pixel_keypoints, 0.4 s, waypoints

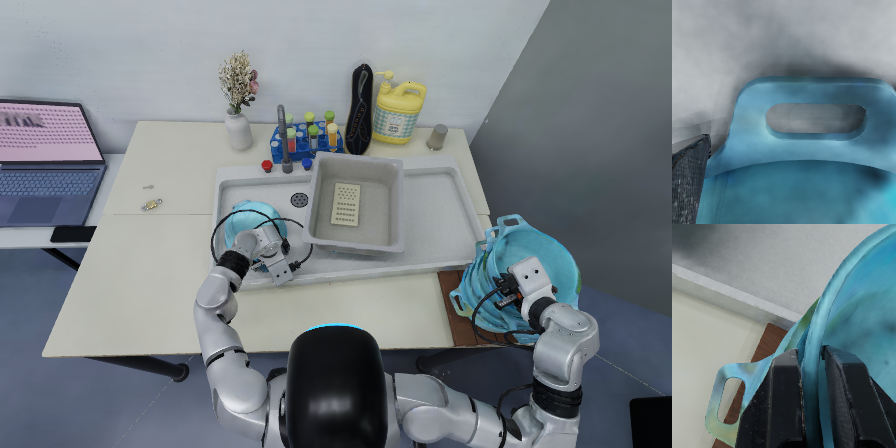R 330 111 667, -23 -33 92, 89 -45 6, 7. L -181 99 912, -14 37 92, -85 43 -30, 81. Camera 868, 5 -51 -86

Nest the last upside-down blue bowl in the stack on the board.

R709633510657586509665580508 L433537508417570504452543508
